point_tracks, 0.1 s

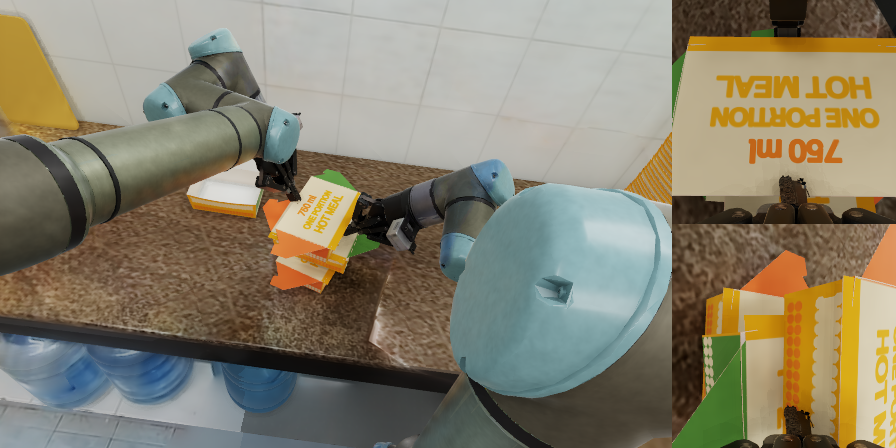R 29 9 843, -72 23 66, -59 -70 -40, 0. L -88 -58 838, 36 74 58, -37 68 -64, 1. Camera 772, 9 -66 -75
0: (398.1, 213.7, 0.765)
1: (352.9, 231.8, 0.847)
2: (347.3, 225.0, 0.839)
10: (265.4, 145.4, 0.769)
11: (290.2, 198.6, 0.832)
12: (294.6, 192.2, 0.845)

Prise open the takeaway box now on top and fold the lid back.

0: (399.4, 212.7, 0.761)
1: (354.0, 231.0, 0.844)
2: (348.3, 224.0, 0.836)
10: (265.4, 145.6, 0.769)
11: (290.1, 198.8, 0.832)
12: (294.5, 192.4, 0.845)
